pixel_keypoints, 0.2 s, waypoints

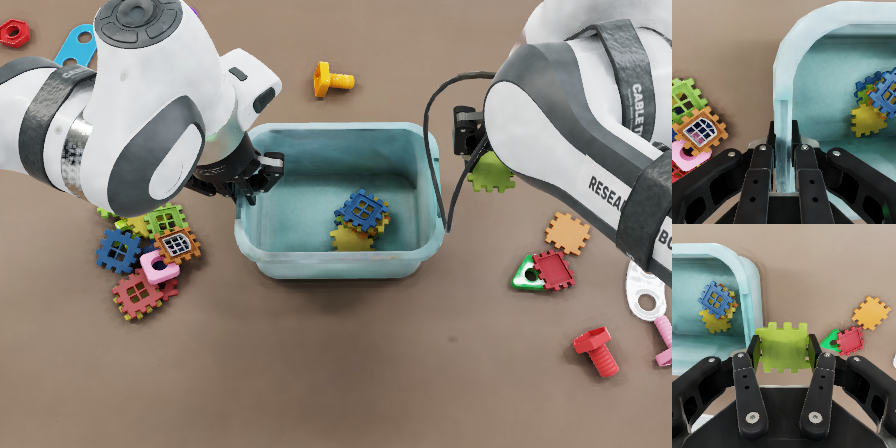R 180 -71 761, -11 39 91, 99 4 11, 50. L -115 -36 830, 11 37 92, 99 -5 -10, 14. Camera 856, 1 -38 -93

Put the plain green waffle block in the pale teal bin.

R642317515593400518640406510 L383391500417457501401458499
